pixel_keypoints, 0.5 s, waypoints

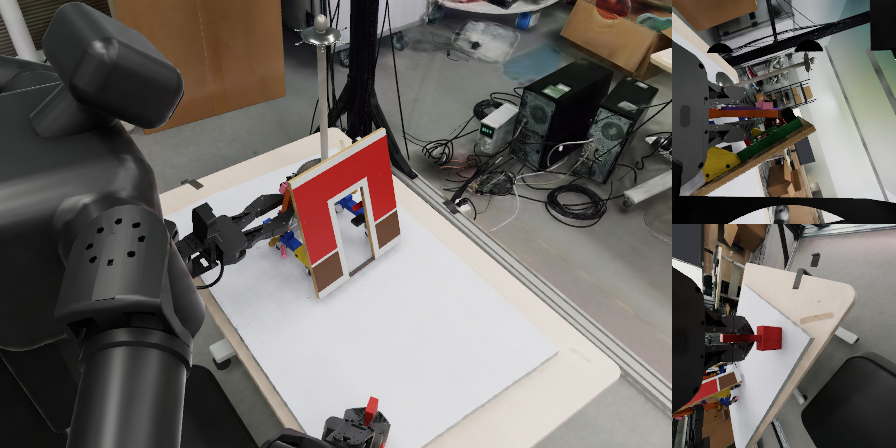R 55 316 953, 26 5 96, -93 -25 26, 14. L -102 -36 1199, 75 -47 46, 64 70 -32, 27. Camera 977, 0 -72 -70

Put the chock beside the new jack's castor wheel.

R516817486539788490527781486 L389526489446498488432470490
